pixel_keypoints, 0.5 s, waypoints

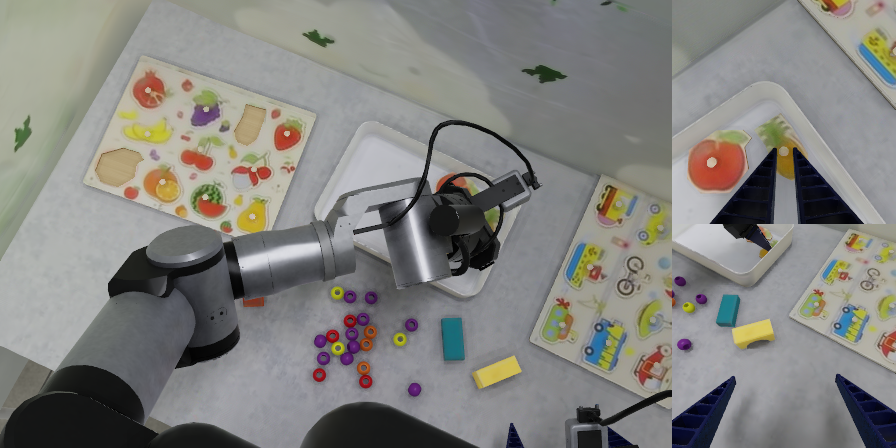R 282 262 1004, -8 -49 87, 99 -10 3, 103. L 219 4 1140, 51 -4 86, 47 85 -24, 18. Camera 1119, 0 -27 -96

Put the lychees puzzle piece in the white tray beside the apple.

R748885500667808500762791500 L614502484653515485638479486
